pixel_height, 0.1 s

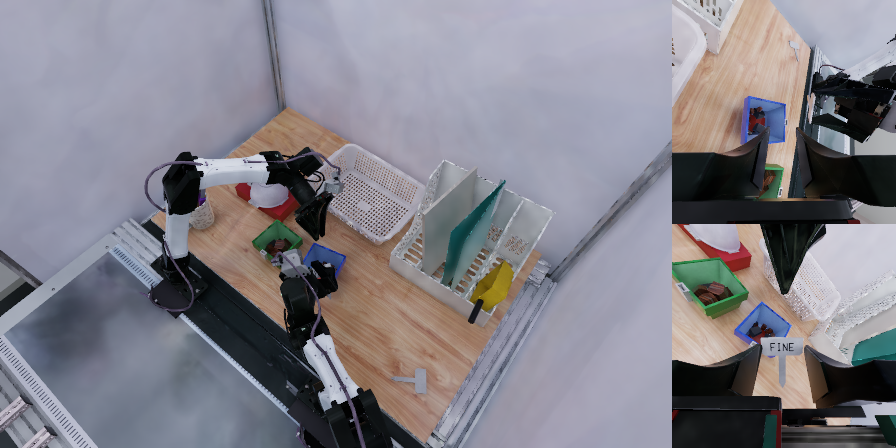R -48 1056 539, 12 30 95, 88 -48 4, 65. L -46 1046 659, 61 44 -66, -32 -62 -71, 36. Camera 1235, 0 84 55, 100 0 0

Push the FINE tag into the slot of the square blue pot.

R320269192504503500459 L322238189496503499499
